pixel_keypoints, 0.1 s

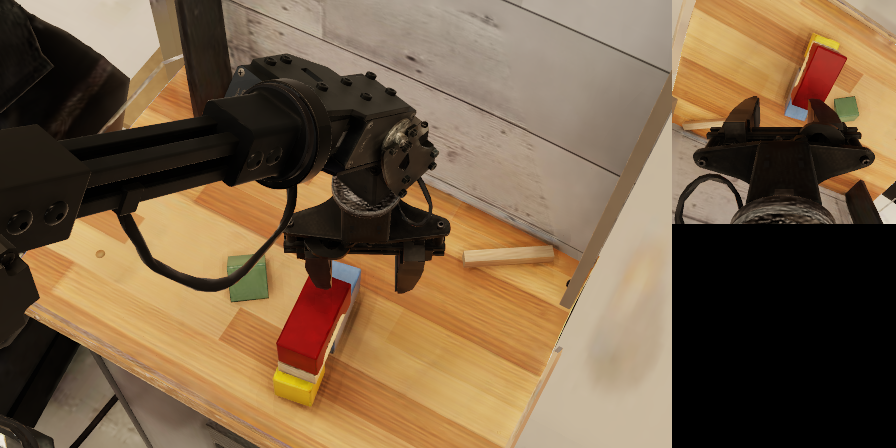R 18 28 606, 1 49 87, -100 -2 2, 42. Camera 645, 0 -51 -86

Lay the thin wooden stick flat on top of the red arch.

R554409509595551512496566504
